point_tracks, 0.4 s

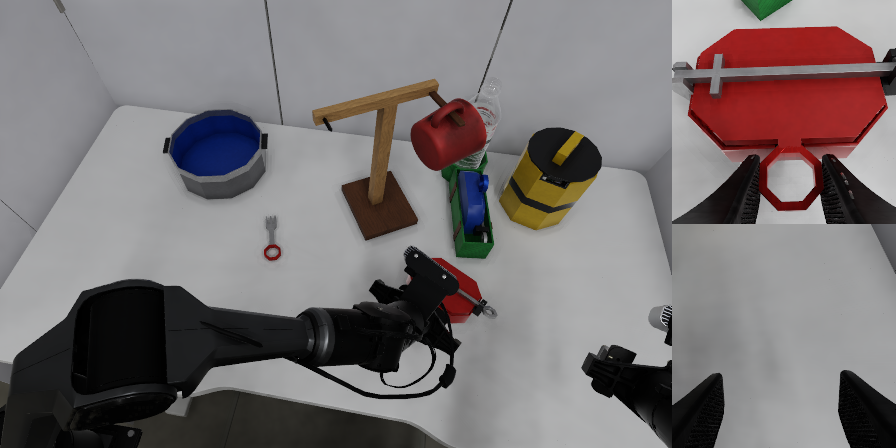R 348 168 499, 28 -5 96, 89 38 -24, 59. L 141 133 673, 43 5 90, 74 56 -38, 31. Camera 716, 0 -53 -85
0: (687.4, 418.9, 0.384)
1: (599.7, 353.5, 0.508)
2: (671.9, 384.7, 0.489)
10: (404.2, 320.6, 0.564)
11: (439.3, 319.0, 0.663)
12: (412.6, 298.5, 0.683)

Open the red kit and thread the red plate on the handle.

0: (657.3, 414.9, 0.396)
1: (579.1, 360.8, 0.519)
2: (629.0, 376.3, 0.509)
10: (330.4, 310.8, 0.573)
11: (381.8, 317.7, 0.660)
12: (374.8, 307.5, 0.671)
